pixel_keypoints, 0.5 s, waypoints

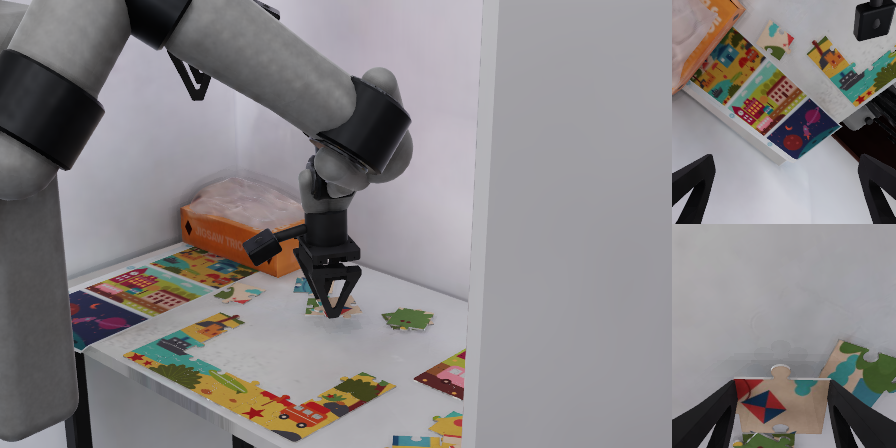R -12 104 1398, 1 93 36, -29 -34 89, 57. L -182 -188 1375, 1 93 36, 6 36 -93, 89. Camera 619, 0 -94 -35

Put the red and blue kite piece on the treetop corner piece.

R559488514562627514555595513 L359158500361306502366279499
